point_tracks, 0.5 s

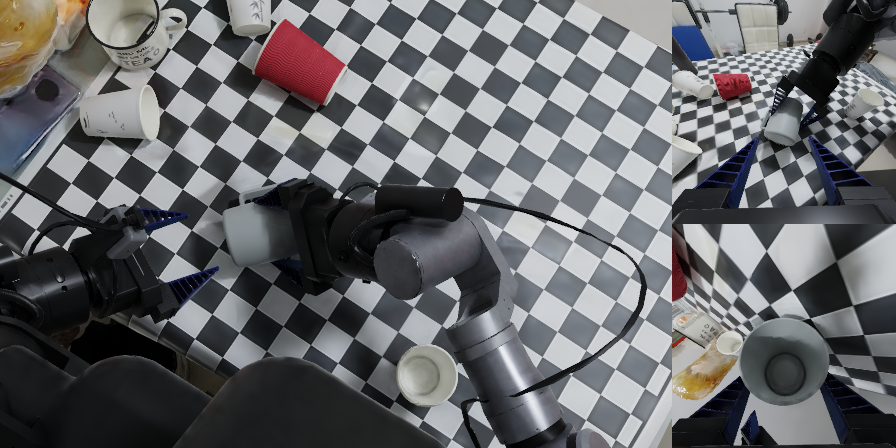R -86 10 1052, -63 -10 77, 22 93 30, 80. L -166 23 961, 77 -29 57, 51 82 -26, 76. Camera 1094, 0 -19 -98
0: (327.1, 242.3, 0.960)
1: (260.5, 195.2, 1.037)
2: (279.2, 266.4, 1.067)
10: (102.6, 276.8, 0.892)
11: (215.2, 277.2, 0.949)
12: (178.0, 210.6, 0.973)

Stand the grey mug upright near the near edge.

0: (335.4, 253.0, 0.932)
1: (257.2, 208.3, 0.998)
2: (290.8, 264.0, 1.046)
10: (102.7, 276.9, 0.892)
11: (215.1, 277.0, 0.949)
12: (178.3, 211.1, 0.973)
